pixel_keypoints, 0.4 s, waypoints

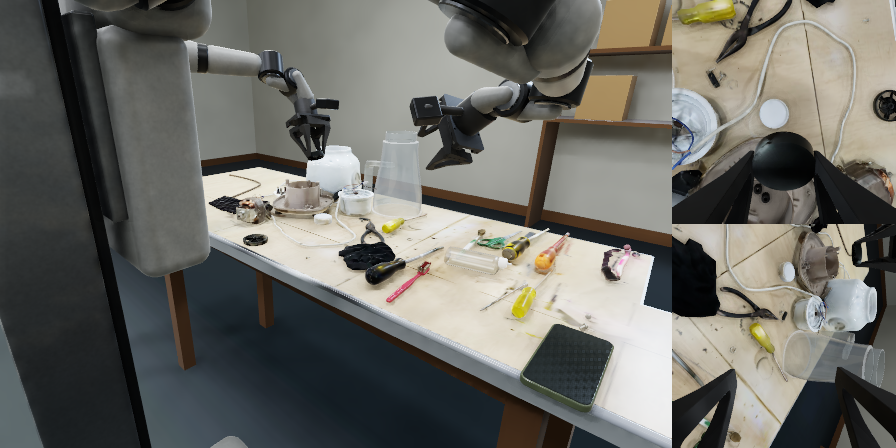R 173 -140 726, -49 37 79, -14 -93 35, 70. L -54 -181 982, 21 97 -10, -78 11 -62, 40. Camera 337, 0 -94 -34

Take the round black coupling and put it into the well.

R651306492613408480596347497 L468327510466396528482395519
